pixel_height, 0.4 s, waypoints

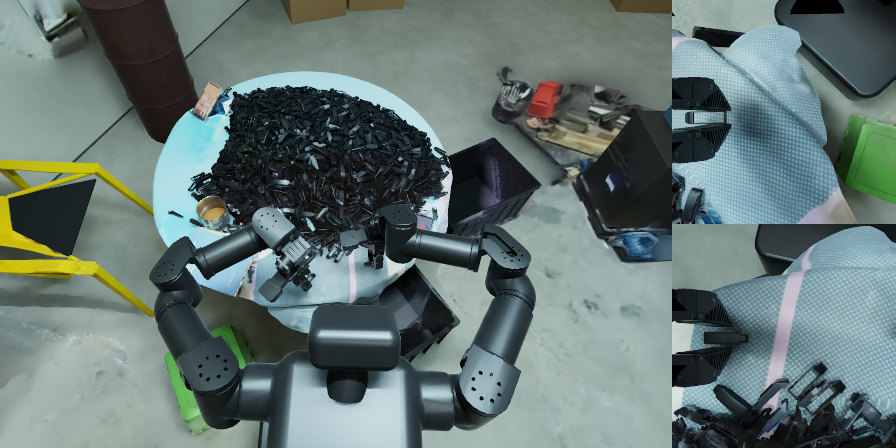R 146 1148 579, -1 100 -1, -24 1 97, 25. L -82 1129 491, 12 98 13, -72 0 69, 15. Camera 1174, 2 85 53, 100 -2 0

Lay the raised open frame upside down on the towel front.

R375257052500500500501 L303283045500500500485
